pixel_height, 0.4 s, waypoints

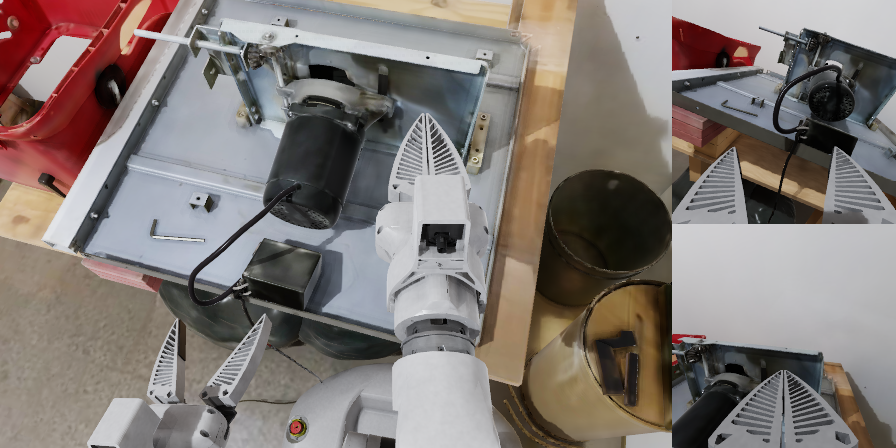R 56 466 338, 4 18 98, 100 0 -5, 0. L -207 643 171, 16 33 93, 96 -29 -6, 119. Camera 827, -8 90 44, 100 9 0

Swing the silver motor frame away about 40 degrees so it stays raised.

R419107364501501500500 L221327184500500500499
